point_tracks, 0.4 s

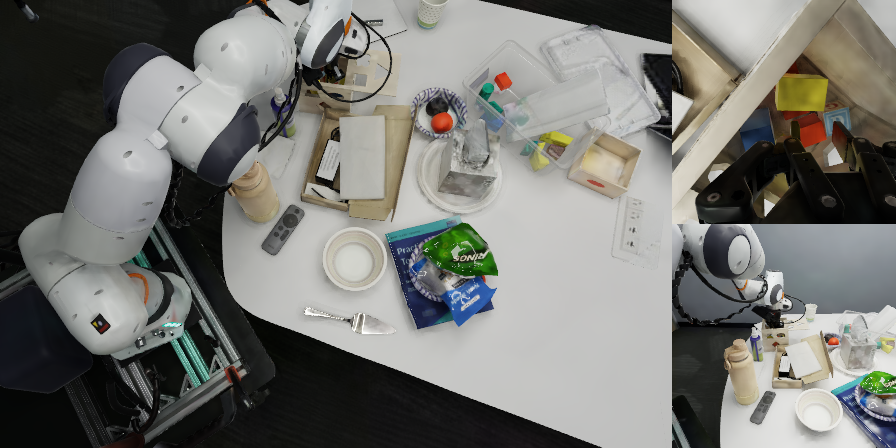R -29 -399 1155, -6 18 98, -52 -84 12, 36. Camera 1076, 0 -28 -96
0: (327.3, 48.5, 1.037)
1: (330.8, 82.8, 1.152)
2: (319.9, 66.0, 1.159)

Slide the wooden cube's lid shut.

0: (337.5, 23.4, 0.940)
1: (339.5, 63.1, 1.055)
2: (329.7, 45.2, 1.061)
